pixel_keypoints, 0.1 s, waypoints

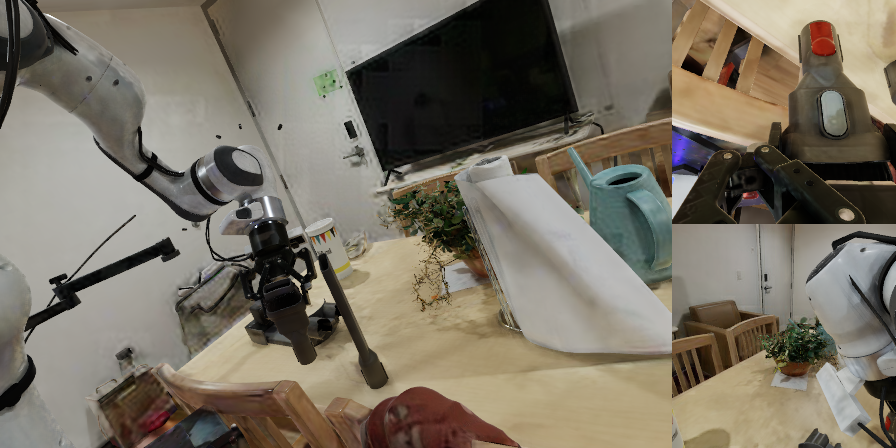R -89 159 792, 29 89 -35, 94 -34 -8, 75. Camera 433, -39 -89 -22

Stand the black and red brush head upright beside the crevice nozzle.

R451544525453635513479620515
